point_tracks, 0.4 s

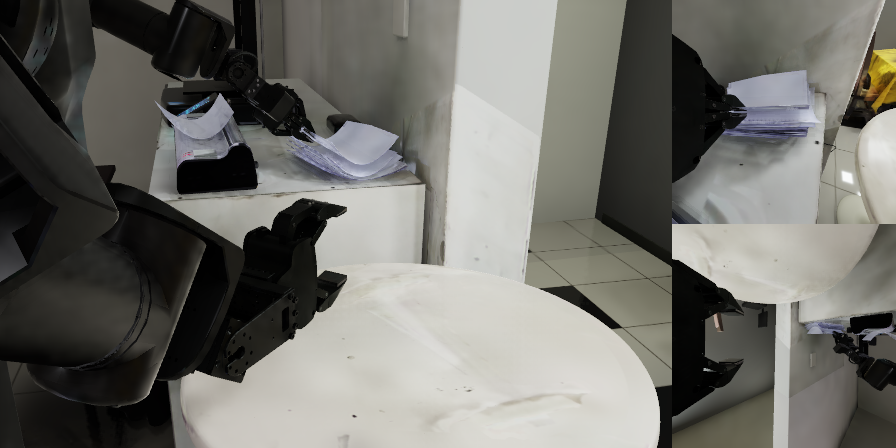R -2 20 666, 51 -30 80, 0 -94 -35, 70. L -55 -176 1275, 63 48 61, -62 78 3, 3. Camera 462, 0 -94 -35
0: (264.1, 287.8, 0.569)
1: (334.1, 282.4, 0.682)
2: (334.0, 201.9, 0.650)
10: (265.4, 98.3, 1.202)
11: (304.4, 139.2, 1.276)
12: (311.5, 130.1, 1.275)

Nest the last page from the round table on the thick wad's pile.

0: (264.1, 287.7, 0.569)
1: (334.1, 282.8, 0.682)
2: (334.0, 201.5, 0.650)
10: (265.0, 99.1, 1.203)
11: (301.9, 142.7, 1.276)
12: (313.3, 128.3, 1.275)
